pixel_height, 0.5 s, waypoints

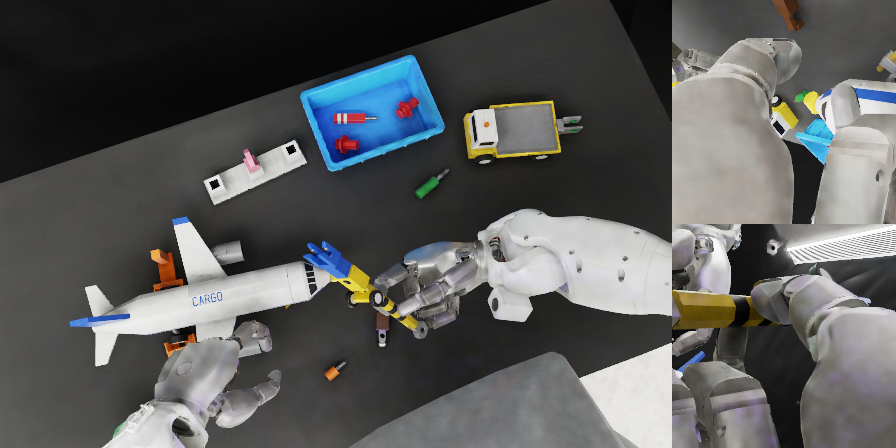R 73 809 58, -57 -52 -64, 70 -71 -4, 11, tips -38 -89 191, -36 -107 192, -19 -80 96, 0 -82 92, 20 -87 81. L -87 861 -6, 56 82 3, -35 21 91, 28, tips -43 82 196, -41 117 196, -17 78 100, 1 80 93, 21 83 84. Camera 998, 0 98 20, 100 0 0

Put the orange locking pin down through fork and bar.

R394310189500500500489t500500500i500500500l500500500 L322376040522485500503t500501500i500500500m500500500
